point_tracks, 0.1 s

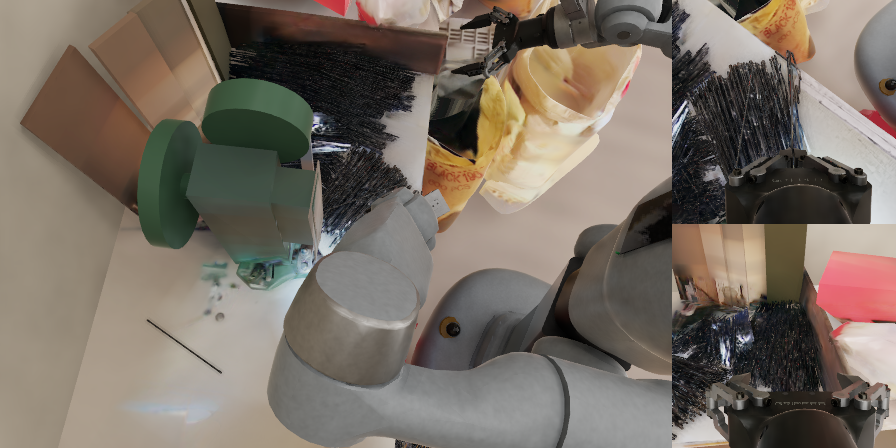R 233 -339 984, -80 0 60, 24 -92 31, 102. L 81 14 999, -3 3 100, 50 87 -1, 3. Camera 1023, 0 -33 -94
0: (518.1, 36.1, 0.911)
1: (450.3, 75.7, 0.965)
2: (460.6, 24.8, 1.003)
10: (385.2, 229.9, 0.879)
11: (380.1, 236.4, 0.998)
12: (374.3, 226.1, 0.999)

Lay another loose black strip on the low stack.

10: (375.8, 204.9, 0.906)
11: (371.3, 210.7, 1.026)
12: (367.4, 201.7, 1.026)
